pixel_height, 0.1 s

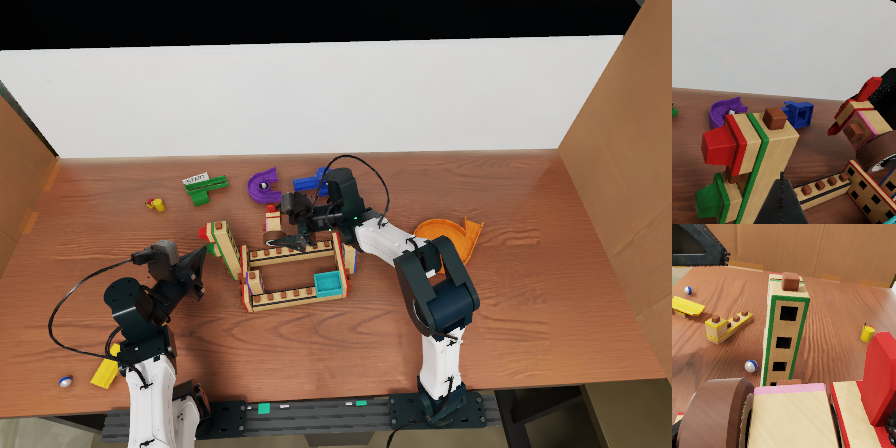R -136 750 502, -98 21 -5, -9 -21 97, 71. L -277 729 423, 40 10 91, 89 -28 -36, 0. Camera 964, 0 83 56, 100 0 0

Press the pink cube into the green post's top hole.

R256226214480493501459 L189247226500478520500
